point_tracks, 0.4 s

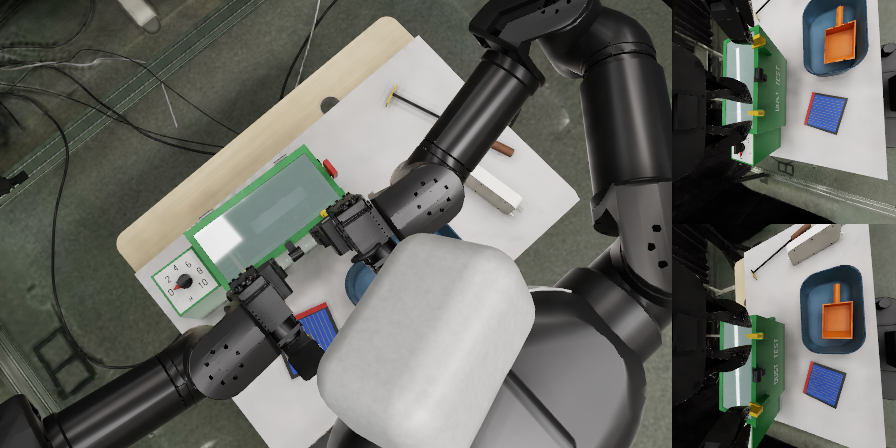R -8 -8 1027, -19 -6 98, -79 61 -12, 34. L -138 90 1007, -19 -6 98, -78 61 -11, 33. Camera 1222, 0 -19 -98
0: (346.0, 223.8, 0.909)
1: (343.6, 209.8, 1.030)
2: (318.6, 229.1, 1.023)
10: (258.5, 290.1, 0.890)
11: (241.2, 287.8, 1.004)
12: (266.6, 268.1, 1.010)

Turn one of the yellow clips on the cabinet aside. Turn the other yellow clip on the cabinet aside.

0: (344.7, 223.5, 0.929)
1: (335.9, 215.0, 1.048)
2: (325.0, 223.4, 1.045)
10: (257.8, 289.4, 0.910)
11: (247.9, 281.7, 1.026)
12: (258.8, 273.3, 1.029)
